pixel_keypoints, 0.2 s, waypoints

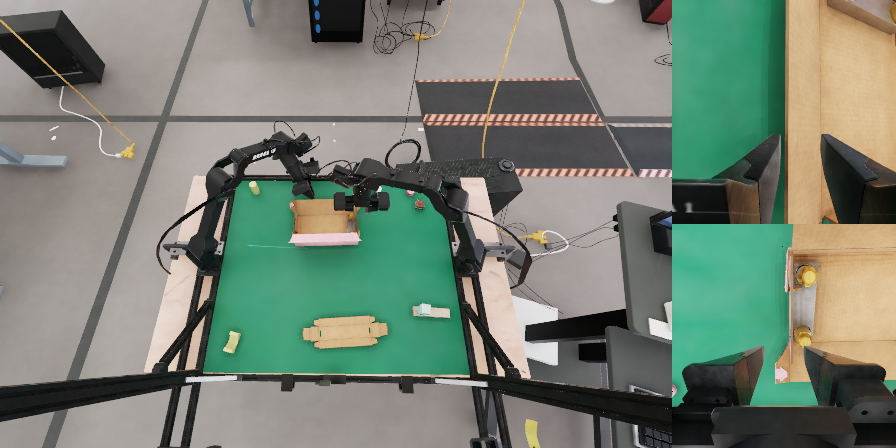R 85 -45 1043, 0 41 91, -100 0 0, 40. L -93 -111 1117, 47 73 50, 2 55 -83, 22. Camera 1027, -1 -41 -91

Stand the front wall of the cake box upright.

R526456500533481500513481500 L459426509476466514476460505
